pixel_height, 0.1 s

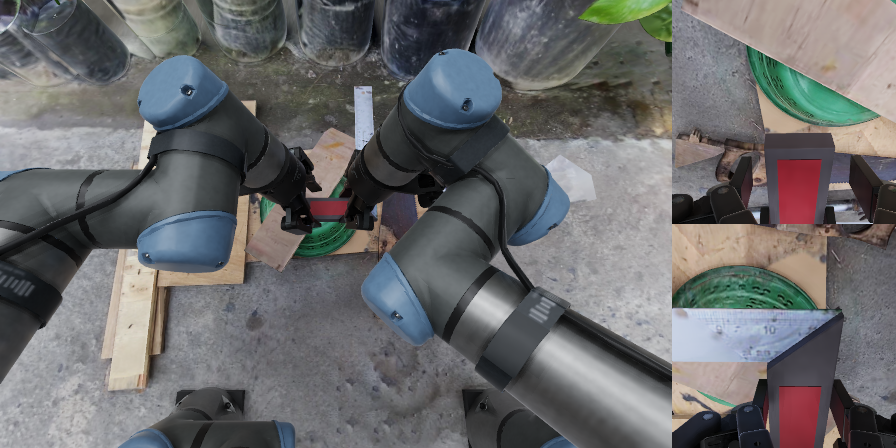R 13 505 197, -31 95 -1, 1 0 -100, 44. L -42 506 198, 34 94 0, 0 0 100, 66. Camera 704, -1 95 31, 100 1 0

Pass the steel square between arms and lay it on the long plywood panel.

R346207199500500500459 L317208192500500500499
